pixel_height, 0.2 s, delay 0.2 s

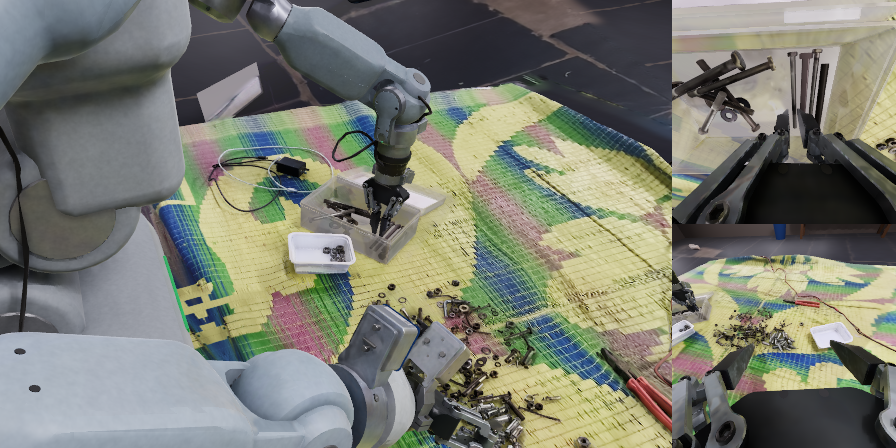R 142 575 470, 61 59 53, 65 2 -76, 101. L 81 783 1044, -13 99 -7, 83 7 -55, 12. Camera 809, 0 59 81, 100 0 0

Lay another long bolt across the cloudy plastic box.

L372219057502521493499
